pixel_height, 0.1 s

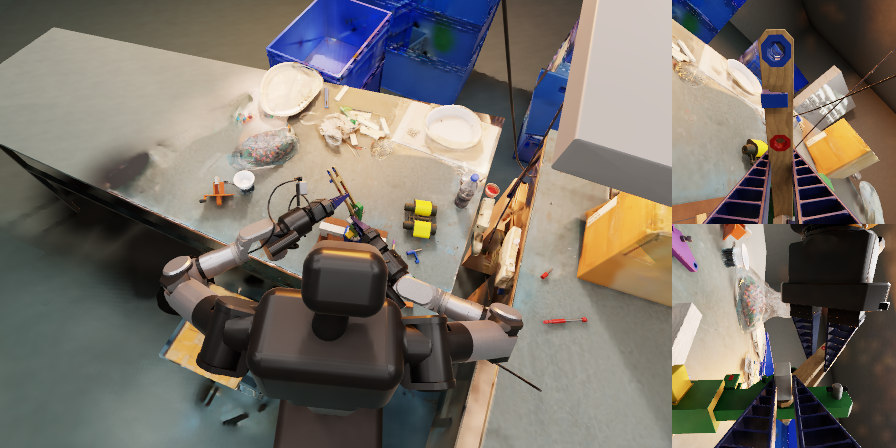R 66 1025 586, -63 0 78, 1 -100 1, 17. L 42 976 652, 78 1 63, 40 -79 -47, 20. Camera 1221, 1 87 49, 100 -1 0

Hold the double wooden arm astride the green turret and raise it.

R352221195500500500515 L345195245500500500480
